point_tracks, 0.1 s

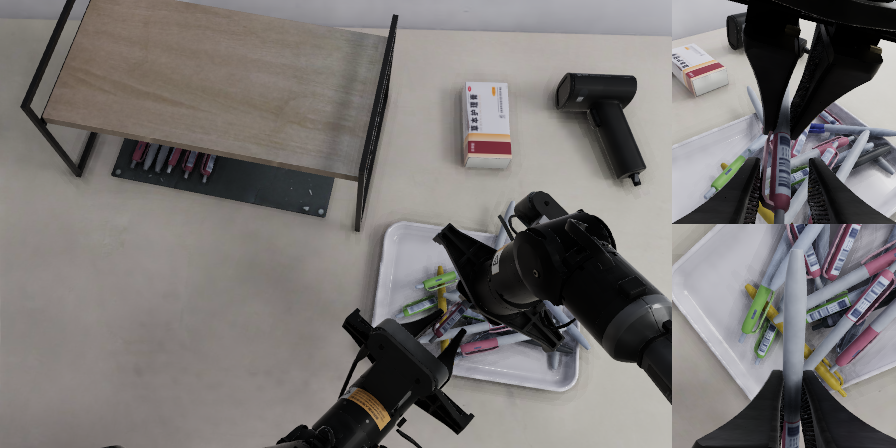R 156 80 776, -15 23 96, 70 71 -6, 9. L 119 117 765, 65 -50 56, 72 64 -26, 26. Camera 877, 0 -37 -93
0: (518.3, 279.7, 0.660)
1: (466.2, 286.4, 0.777)
2: (484.9, 305.3, 0.775)
10: (376.6, 400.6, 0.697)
11: (460.1, 344.5, 0.759)
12: (428.5, 316.2, 0.771)

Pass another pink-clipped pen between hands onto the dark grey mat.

0: (518.4, 279.4, 0.660)
1: (469.0, 289.1, 0.776)
2: (481.6, 302.0, 0.775)
10: (374.8, 399.0, 0.700)
11: (449.6, 335.8, 0.765)
12: (436.0, 323.4, 0.771)
